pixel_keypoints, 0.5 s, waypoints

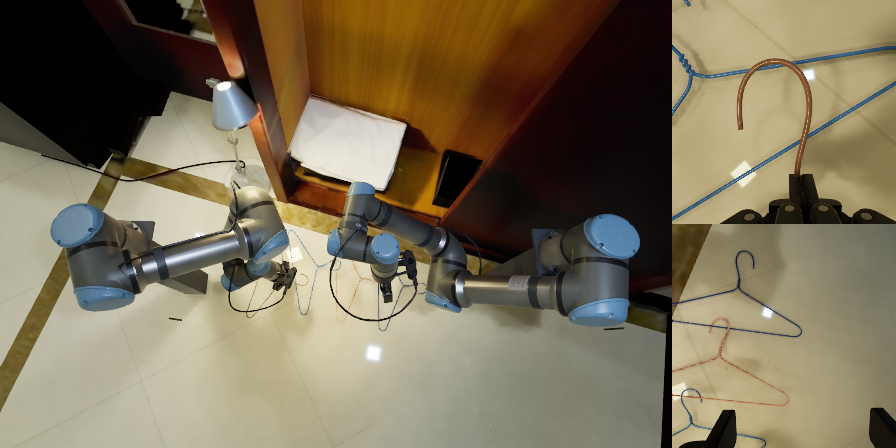R 156 198 1301, 11 46 88, 13 87 -47, 87. L -209 237 1713, 25 32 92, -34 91 -23, 4. Camera 1785, 0 -31 -95

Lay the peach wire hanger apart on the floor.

L414645461427644468427640465
